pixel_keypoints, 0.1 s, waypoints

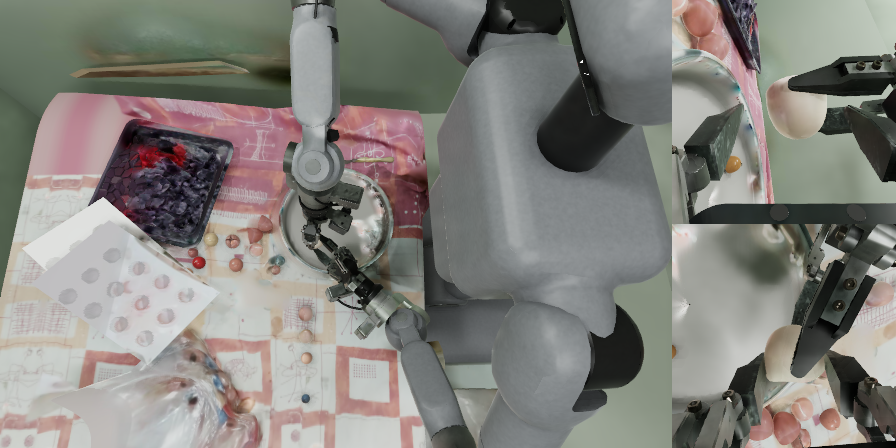R -54 37 964, -8 48 87, -22 84 -49, 44. L -47 45 968, -71 -67 21, 18 -46 -87, 76. Camera 1064, 0 -29 -96

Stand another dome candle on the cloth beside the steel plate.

R480485500478517489477528511 L515578500483514497477540503
